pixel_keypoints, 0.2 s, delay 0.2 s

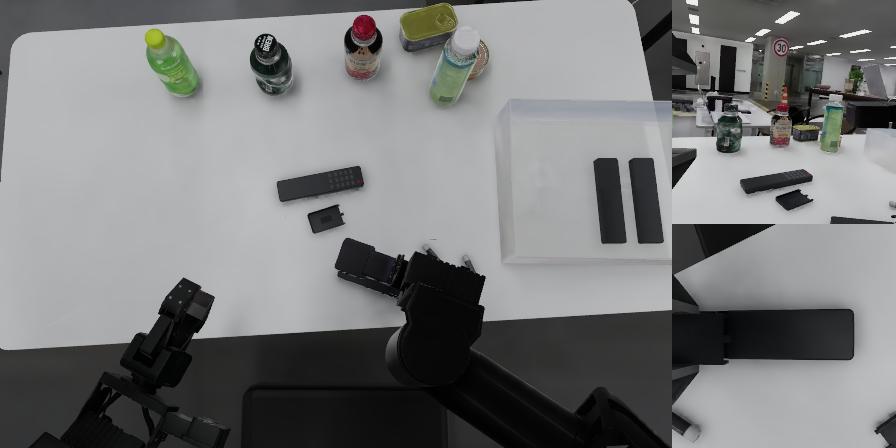R 130 109 816, 2 19 98, 34 -93 17, 37. L -190 95 672, 43 -85 30, 5 36 93, 56. Camera 853, -2 -20 -98

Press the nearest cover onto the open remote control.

R589597508574621508581587505 L314727500370612497353594503
